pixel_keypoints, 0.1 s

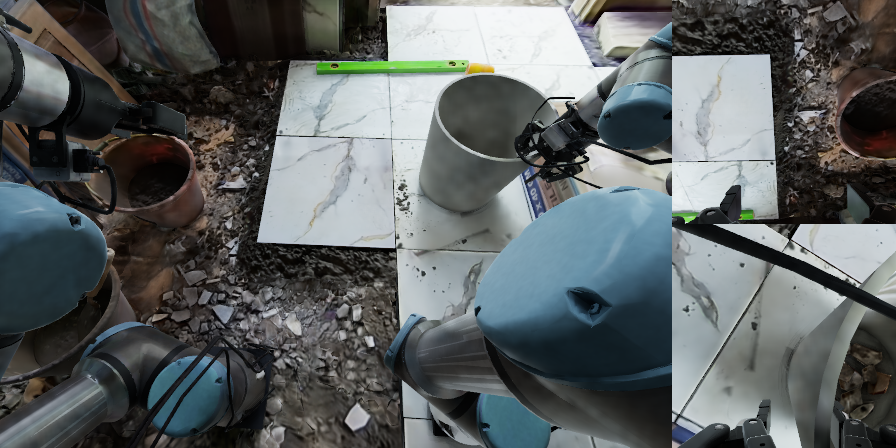R 434 -124 663, -13 38 92, -45 -84 29, 48. L -282 -144 451, 5 -7 100, -100 -4 5, 87. Camera 770, -2 -43 -90

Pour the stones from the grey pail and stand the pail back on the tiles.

R732367494698439493677400496
